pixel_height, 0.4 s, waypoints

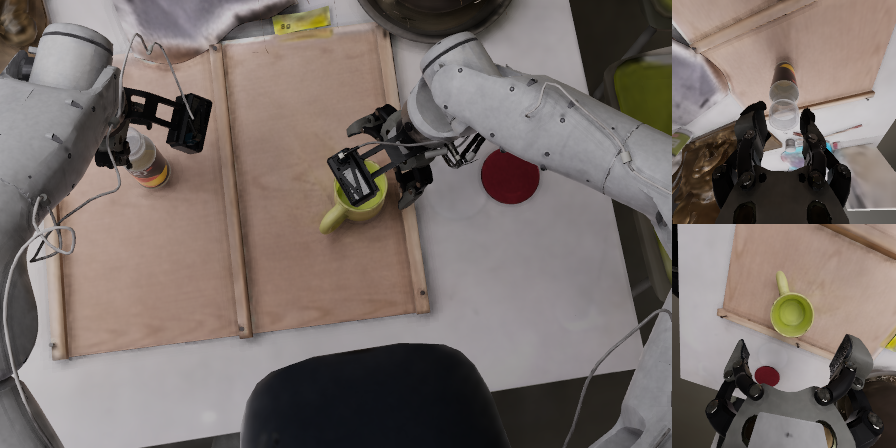R 60 1133 254, -37 91 -21, -49 0 87, 119. L -278 1080 280, 1 100 -1, -16 -1 -99, 44. Camera 1284, 0 99 15, 100 0 0

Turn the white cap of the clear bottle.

R379170150500500500501 L121137209502499501456
